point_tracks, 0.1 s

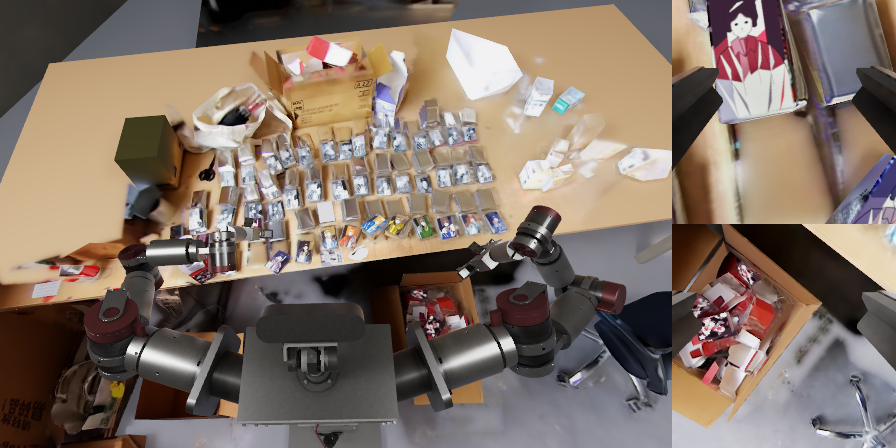R 430 122 1154, -1 20 98, 75 -65 14, 83. L -288 32 1315, 6 0 100, 100 5 -6, 71. Camera 1216, -2 -50 -87
0: (484.3, 257.6, 1.037)
1: (457.7, 272.2, 1.147)
2: (479.8, 251.1, 1.161)
10: (248.0, 233.4, 1.196)
11: (270.2, 233.3, 1.313)
12: (245.9, 232.0, 1.318)

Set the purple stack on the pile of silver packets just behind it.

10: (251.5, 238.7, 1.191)
11: (275.5, 239.8, 1.304)
12: (251.7, 235.0, 1.316)
